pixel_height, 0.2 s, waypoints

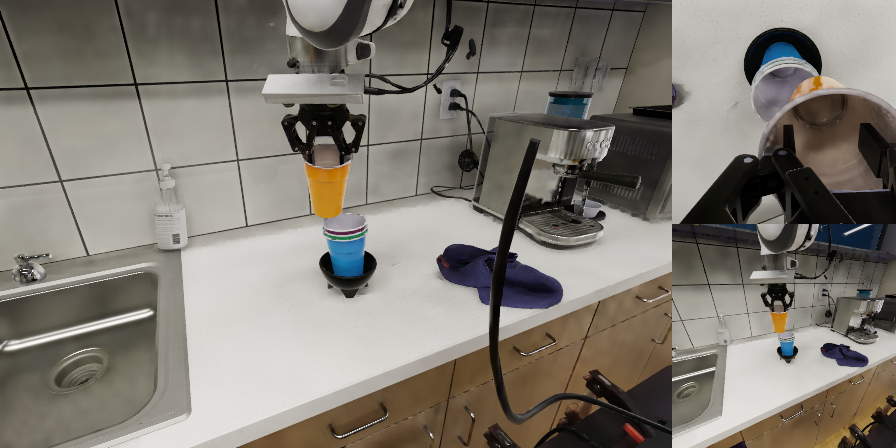R -17 176 607, 4 98 21, -99 1 15, 50. Camera 451, 0 43 90, 100 1 0

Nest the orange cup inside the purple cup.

R336170269495496505500
